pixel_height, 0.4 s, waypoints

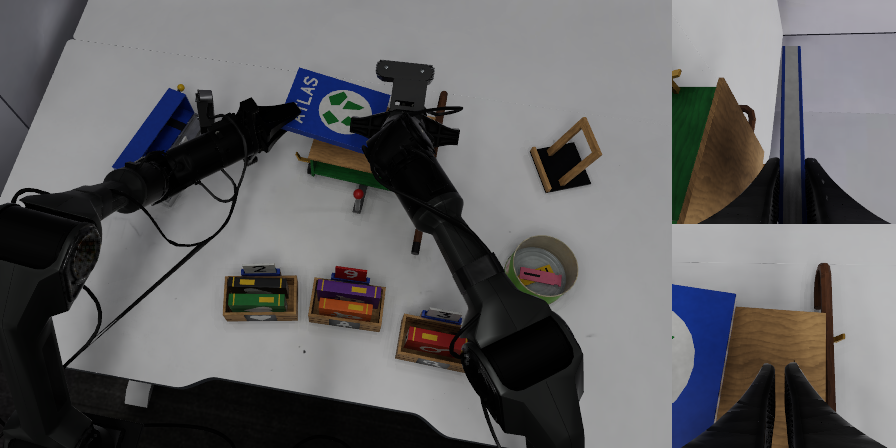R 102 755 474, 15 76 63, 98 -5 -17, 4. L -70 781 505, 82 13 56, 12 -99 5, 12. Camera 944, 0 92 38, 100 0 0

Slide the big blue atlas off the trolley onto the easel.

R440134243492485495503 L313146174510527513488
